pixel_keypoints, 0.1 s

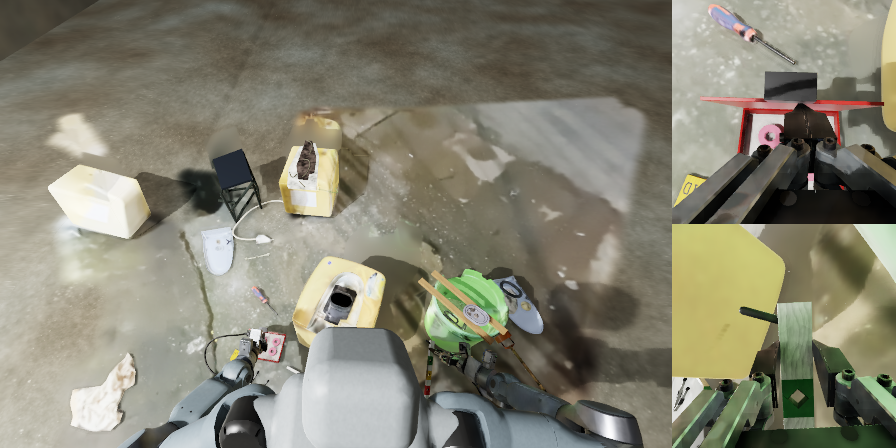R 399 517 1226, -56 -8 82, 77 32 55, 26. L -314 482 1311, 8 -11 99, 99 9 -7, 0. Camera 1475, -1 -62 -79

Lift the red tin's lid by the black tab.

R627707492595689485598688476 L422666514433648512429647513
